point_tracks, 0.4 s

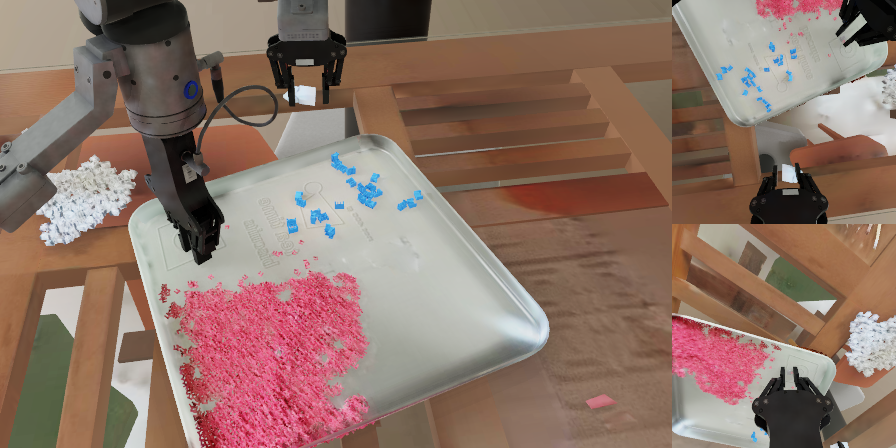R -131 19 548, 1 71 70, -63 -54 56, 14. L -33 -158 708, 1 72 69, -100 3 -3, 32. Camera 432, -1 -67 -74
0: (168.3, 139.9, 0.464)
1: (204.8, 255.3, 0.539)
2: (186.4, 234.9, 0.558)
10: (304.5, -6.7, 0.625)
11: (286.9, 93.0, 0.707)
12: (330.6, 91.8, 0.709)

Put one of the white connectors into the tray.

0: (142.0, 104.6, 0.457)
1: (182.8, 226.4, 0.531)
2: (164.2, 206.9, 0.550)
10: (308.3, -15.4, 0.610)
11: (289.2, 87.1, 0.694)
12: (335.2, 86.3, 0.694)
